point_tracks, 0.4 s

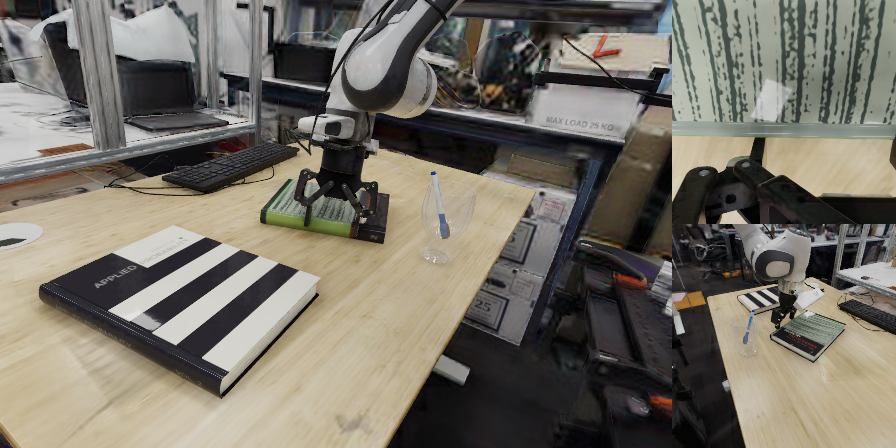R -10 13 736, -16 96 24, 98 19 -9, 87. Camera 346, 11 -90 -43
0: (341.3, 167.2, 0.707)
1: (302.8, 225.4, 0.741)
2: (358.8, 236.4, 0.731)

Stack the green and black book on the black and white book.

0: (346.5, 163.3, 0.740)
1: (311.8, 220.3, 0.776)
2: (365.8, 228.0, 0.771)
